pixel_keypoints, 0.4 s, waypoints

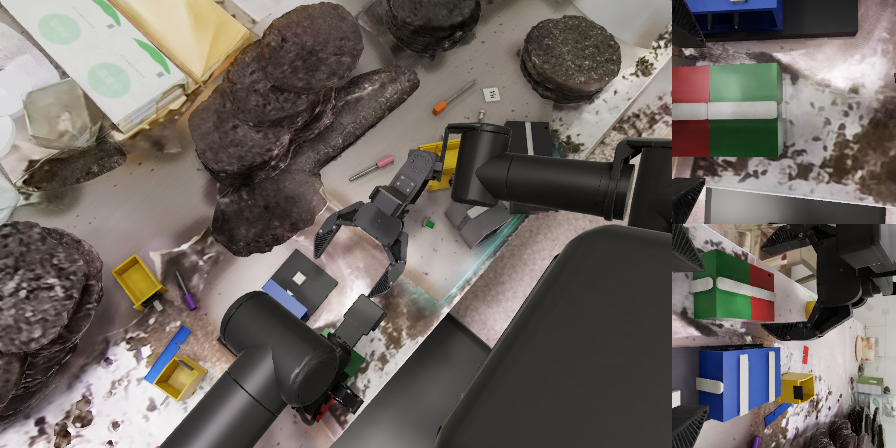R -3 101 854, -55 81 20, -79 -58 19, 107. L -23 257 849, 1 30 95, 77 60 -20, 108. Camera 946, 0 -31 -95

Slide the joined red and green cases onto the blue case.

R537503501529623500468554501 L485721573513757565461692562
